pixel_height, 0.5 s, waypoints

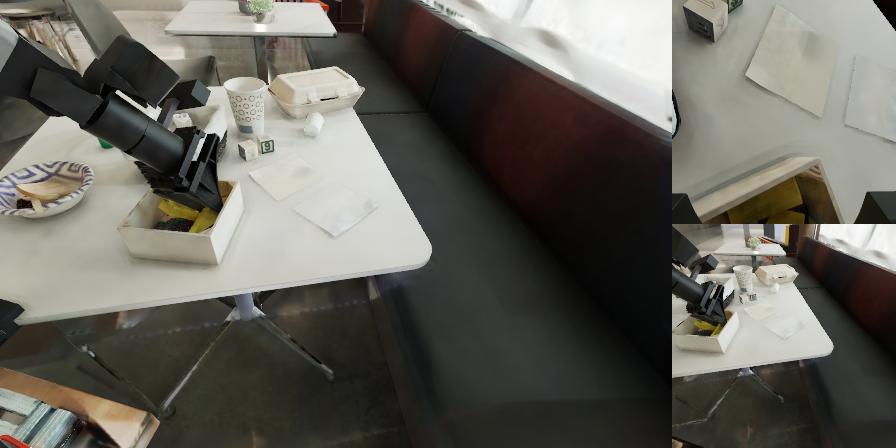R -191 353 404, 48 80 36, 85 -33 -41, 43. Camera 391, 3 68 73, 100 -5 0

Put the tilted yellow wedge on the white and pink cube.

R205208039500501500457
